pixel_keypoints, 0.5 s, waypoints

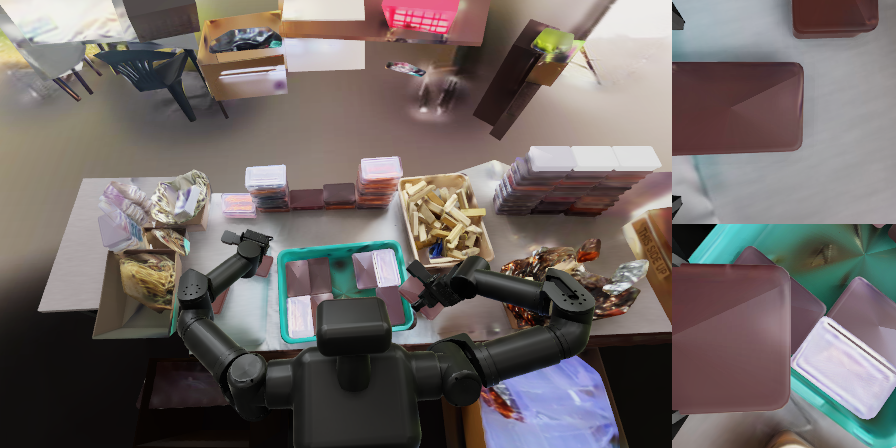R 312 267 1245, -13 32 94, 72 -62 32, 90. L -332 141 1426, -19 39 90, 26 -86 43, 106. Camera 1436, -1 -46 -89

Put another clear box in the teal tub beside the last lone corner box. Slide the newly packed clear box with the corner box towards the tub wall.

R567596550548606556569587542 L419537504425530506414575501
